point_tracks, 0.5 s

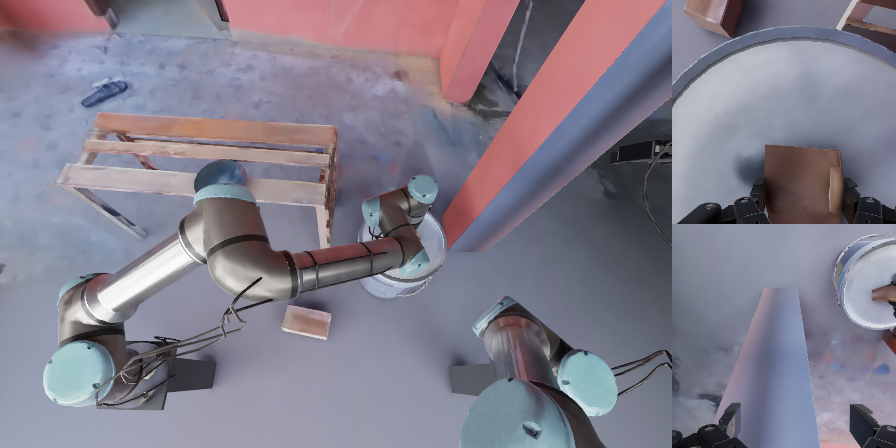R 561 -122 581, 3 -7 100, -100 -1 3, 88. L 220 45 1068, 0 44 90, -15 -89 44, 62. Camera 1339, 0 -44 -90
0: (712.4, 147.0, 0.461)
1: (666.8, 158.8, 0.579)
2: (607.3, 158.3, 0.583)
10: (407.6, 221.3, 0.961)
11: (397.4, 226.4, 1.086)
12: (403.2, 248.1, 1.050)

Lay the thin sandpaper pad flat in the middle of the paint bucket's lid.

10: (406.7, 222.2, 0.968)
11: (396.0, 224.9, 1.097)
12: (403.0, 251.1, 1.054)
